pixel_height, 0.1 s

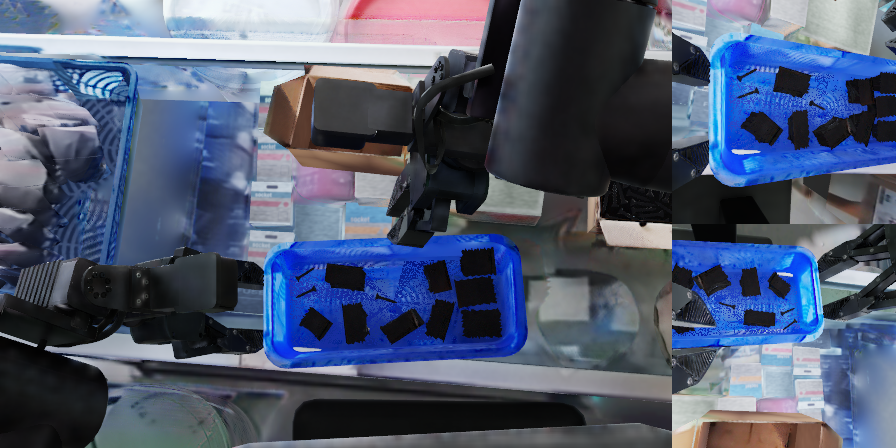R -32 761 164, -33 93 -18, 2 20 98, 20. L -191 837 86, 49 87 2, 4 0 -100, 47. Camera 860, -13 97 21, 99 13 0

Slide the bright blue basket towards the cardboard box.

R400224095500498498501 L268308025501500500499
